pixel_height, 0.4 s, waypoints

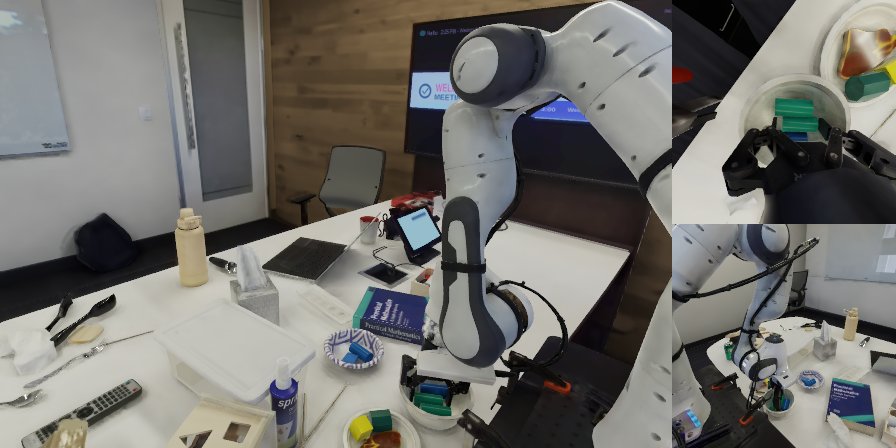R 218 619 620, -5 100 1, -99 -5 11, 74. Camera 645, 1 34 94, 100 -3 0

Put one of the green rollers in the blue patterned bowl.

R429400026500501502497
